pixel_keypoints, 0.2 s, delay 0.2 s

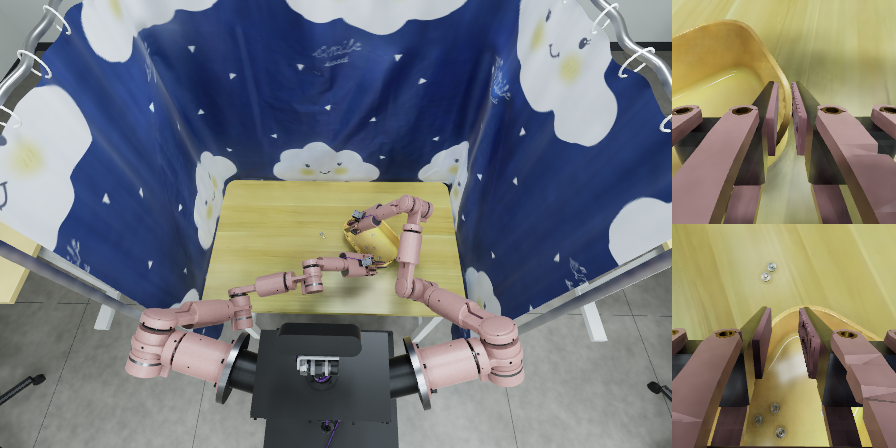R 52 12 1354, -50 23 84, 37 -82 44, 21. L 172 157 1319, 77 9 63, 17 92 -35, 9. Camera 1298, -2 -48 -88

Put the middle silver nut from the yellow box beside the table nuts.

R556521530536539526540522530 L522561500546565502544558499
